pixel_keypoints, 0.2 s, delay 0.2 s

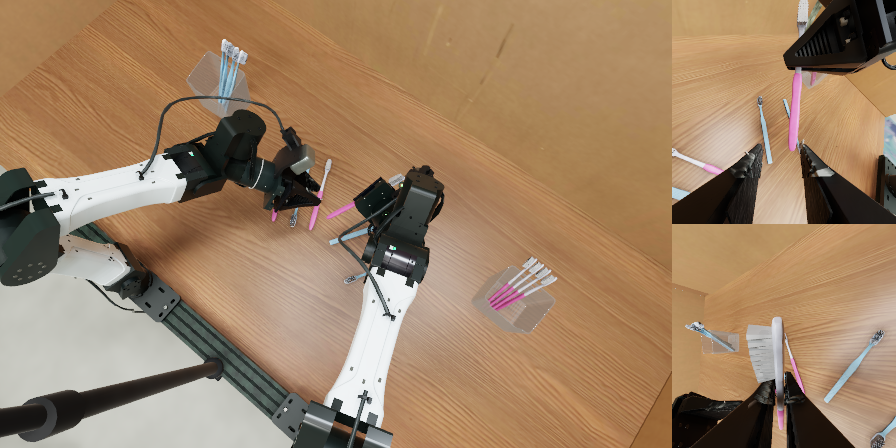R 72 -61 784, -17 -49 85, 63 62 48, 4. L -42 -57 801, 86 30 42, 5 76 -65, 36. Camera 946, 1 -26 -97

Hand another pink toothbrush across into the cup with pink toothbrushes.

R582516436565458448571468443 L411425491473464512468437506
